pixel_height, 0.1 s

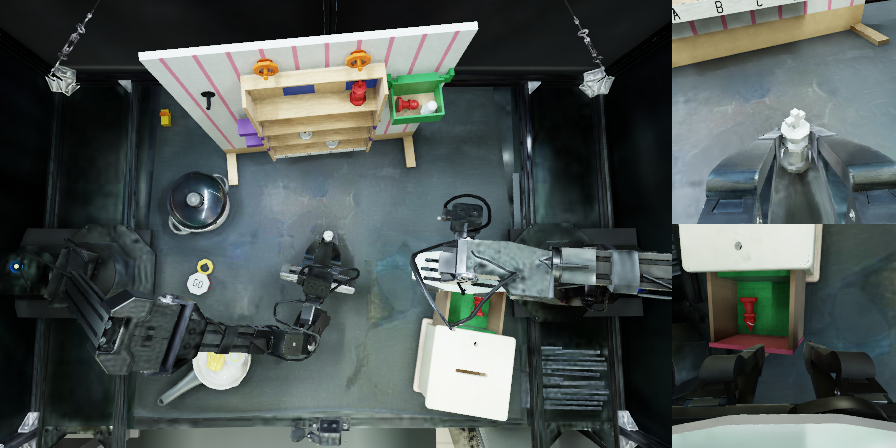R 226 717 -31, 23 96 -17, -96 25 13, 36. L -6 827 62, 22 23 95, 97 0 -22, 17. Camera 855, 1 99 11, 100 -1 0

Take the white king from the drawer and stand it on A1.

R456283138500500500501 L328235052500500500483
